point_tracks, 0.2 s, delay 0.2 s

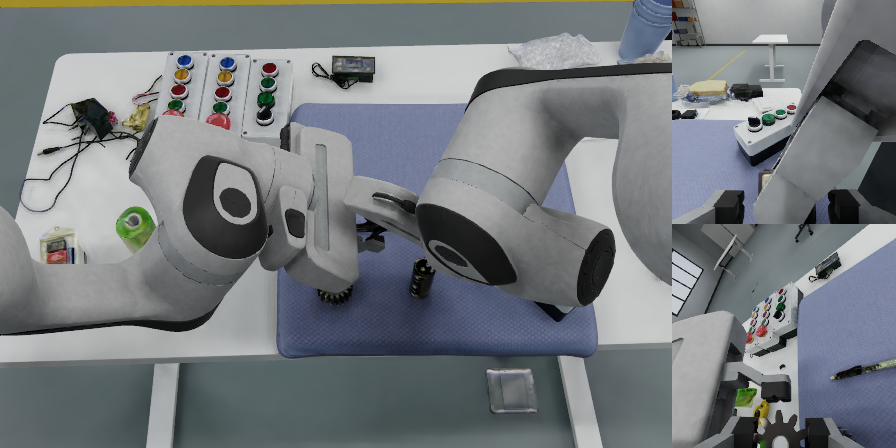R 58 -9 794, -59 -16 79, 71 35 61, 26. L 44 -4 799, 84 26 48, 3 86 -52, 47. Camera 901, 0 -52 -86
0: (458.4, 234.6, 0.699)
1: (371.1, 209.8, 0.780)
2: (397.2, 223.6, 0.808)
10: (285.4, 192.5, 0.741)
11: (374.6, 244.9, 0.782)
12: (371.2, 197.3, 0.816)

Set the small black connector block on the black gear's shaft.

0: (458.2, 234.2, 0.699)
1: (378.5, 213.4, 0.787)
2: (389.7, 219.3, 0.799)
10: (239.6, 177.0, 0.714)
11: (334.5, 232.3, 0.754)
12: (332.8, 183.9, 0.789)
